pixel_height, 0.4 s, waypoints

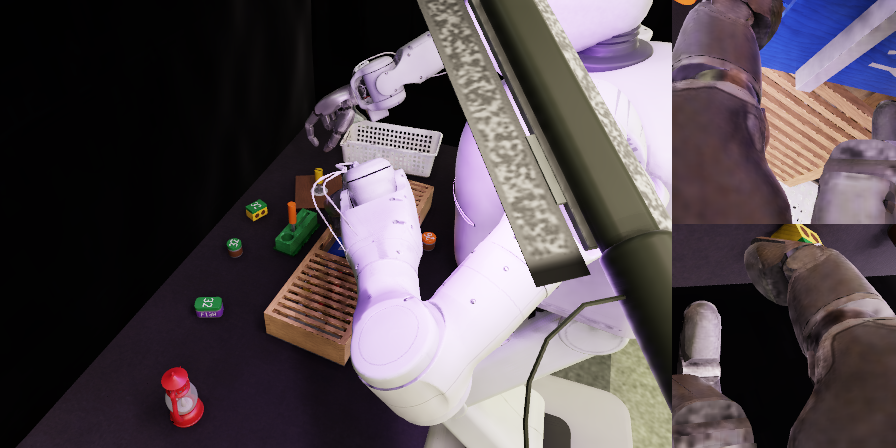R -33 665 1057, -24 94 -24, 72 0 -70, 23, tips -46 -79 198, -44 -108 197, -26 -77 96, -5 -81 91, 14 -87 80. L 67 673 747, 25 96 10, -77 13 63, 59, tips -49 61 200, -48 130 199, -22 72 103, -2 75 100, 16 82 88. Camera 804, 0 66 75, 100 -1 0

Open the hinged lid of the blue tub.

R321145138500500500503t500499500i500501500 L369231133501502506502t500501500i500499500l500500500
